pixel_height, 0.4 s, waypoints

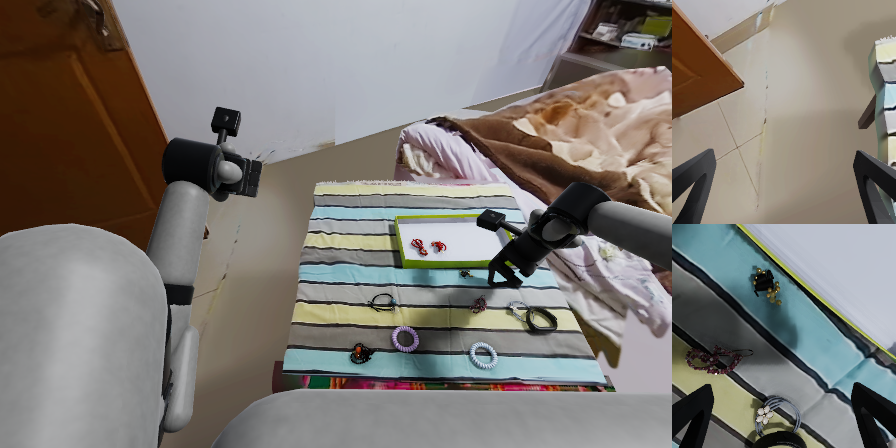R 367 585 421, -12 98 13, 73 0 68, 87. L -212 416 531, -12 65 75, 98 21 -3, 89. Base. Camera 659, 1 72 69, 100 -1 0

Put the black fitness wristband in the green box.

R551308057486487486501 L229175243500500500500 B500500500
